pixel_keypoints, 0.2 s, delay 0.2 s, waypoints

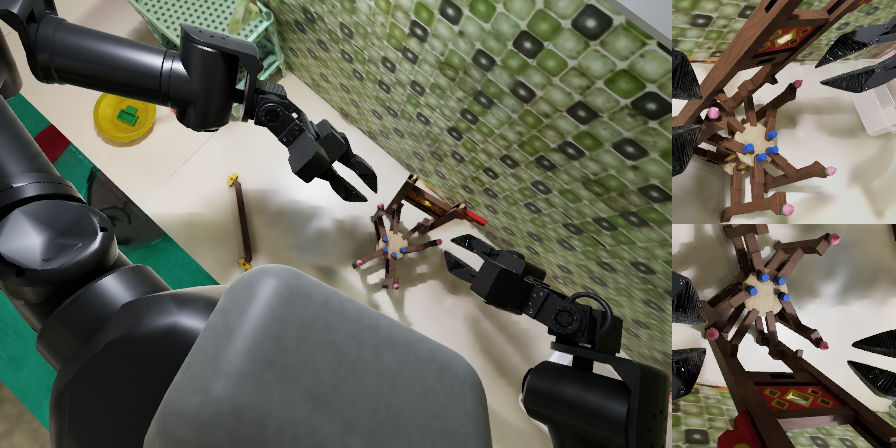R 216 45 657, -35 -32 88, 43 -89 -16, 18. L 61 -59 682, 65 50 58, -73 62 29, 18. Camera 851, 0 -15 -99

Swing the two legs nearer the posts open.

R664577504610550504621519503 L492398502524465503541444501
